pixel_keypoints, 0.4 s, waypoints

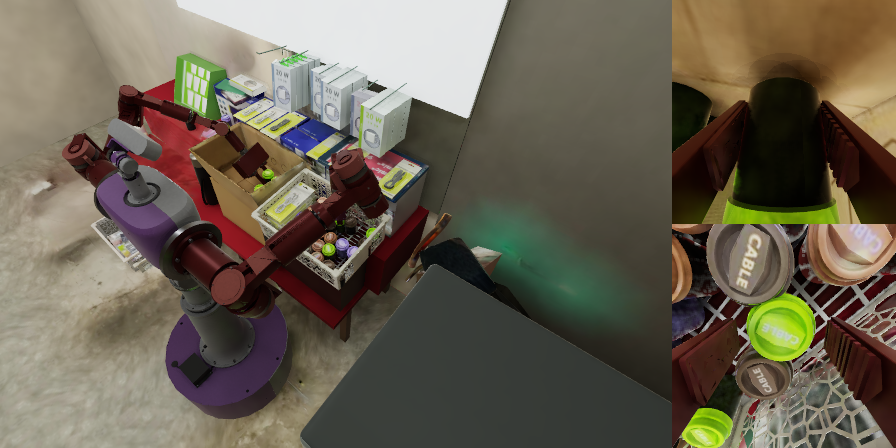R 13 -32 1390, 5 59 80, -9 -80 60, 56. L -316 -203 1620, 57 72 40, 45 -68 58, 43. Camera 1137, 0 -65 -76

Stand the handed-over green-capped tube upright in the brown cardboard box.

R502459502504498505502480500 L415406502435431499430441504
